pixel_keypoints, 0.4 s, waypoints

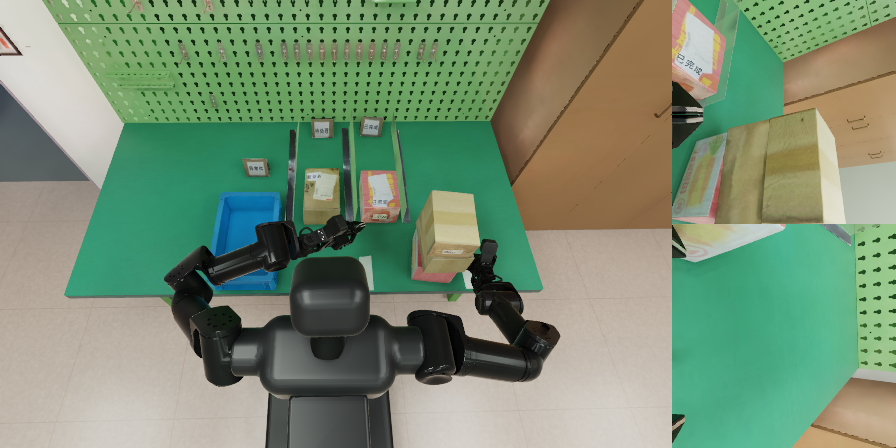R 525 94 1438, 13 -49 86, 99 14 -7, 106. L 77 8 1188, 80 -25 55, 42 88 -22, 0. Camera 1337, 1 -50 -86

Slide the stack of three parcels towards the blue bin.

R631565499607533499643541499 L494519500
